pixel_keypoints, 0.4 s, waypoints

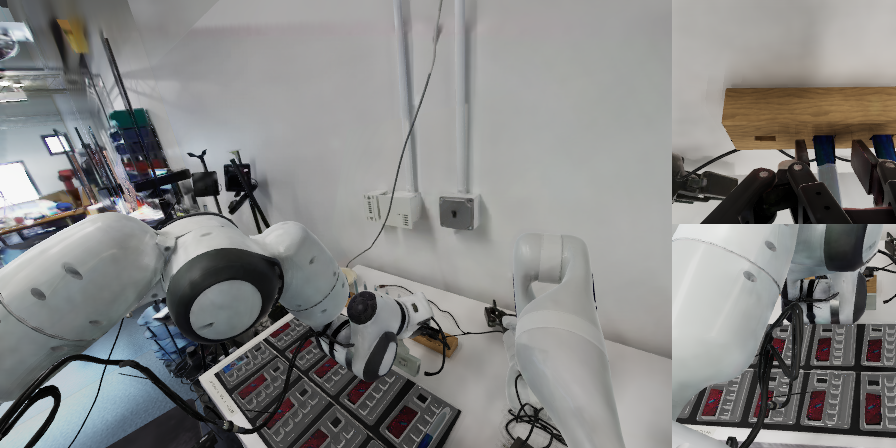R 261 304 791, 61 39 69, -70 -13 70, 37. Camera 644, -16 -93 -34

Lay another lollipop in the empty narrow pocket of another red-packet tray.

R572648500593659516587655484
